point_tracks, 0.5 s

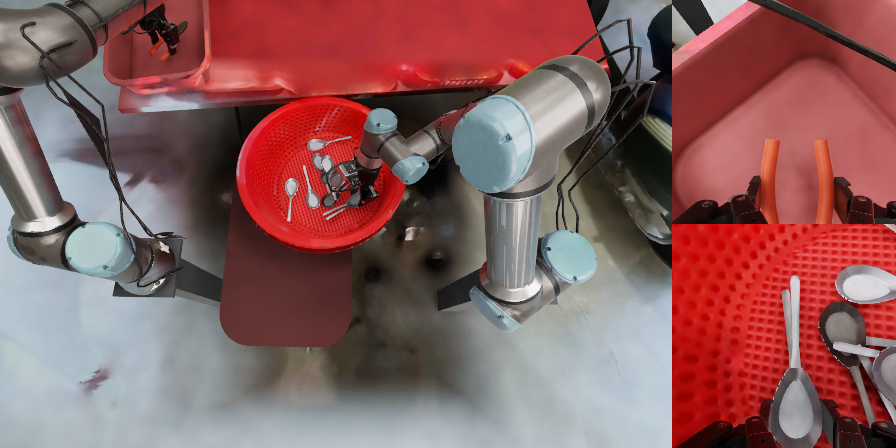R 69 -83 1152, -13 54 83, -46 -78 43, 44. L -523 -540 1128, -10 47 88, -85 -50 17, 60. Camera 977, -1 -30 -95
0: (365.9, 172.1, 1.052)
1: (363.3, 205.1, 1.138)
2: (353.2, 189.8, 1.166)
10: (151.3, 8.7, 1.023)
11: (154.6, 41.6, 1.135)
12: (174.8, 52.7, 1.121)

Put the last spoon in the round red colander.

0: (365.9, 172.4, 1.053)
1: (364.1, 206.6, 1.137)
2: (352.4, 188.8, 1.169)
10: (160.0, 24.6, 1.073)
11: (167.2, 57.5, 1.182)
12: (176.8, 62.8, 1.175)
